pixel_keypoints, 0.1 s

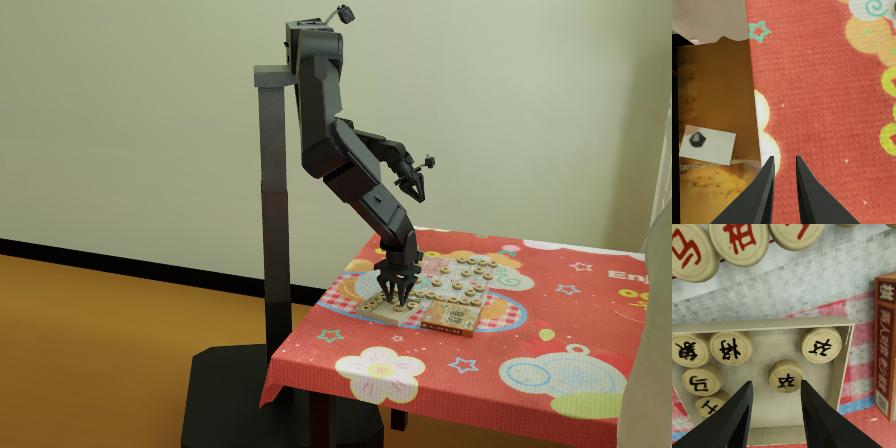R 150 188 1722, 0 94 34, 80 21 -57, 34. L 273 -83 2228, 50 86 5, -44 31 -85, 16. Base. Camera 797, 0 -94 -34

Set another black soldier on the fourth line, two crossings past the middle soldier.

R562547499549609500570619497 L566414500582464500586459500 B500500500
